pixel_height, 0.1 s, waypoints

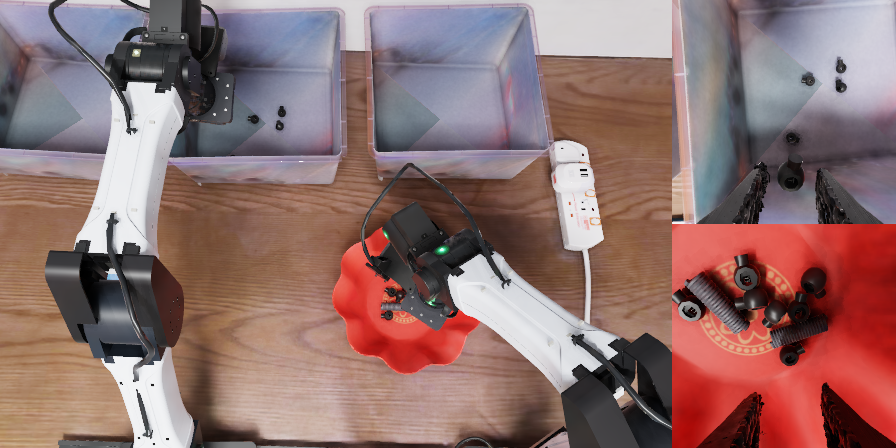R 162 849 195, 11 99 8, 56 -13 82, 31. L -179 711 456, 4 91 42, 99 1 -11, 26. Camera 914, 1 94 35, 100 -1 0

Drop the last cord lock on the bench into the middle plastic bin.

R432296065500499500501 L208106188498493498542
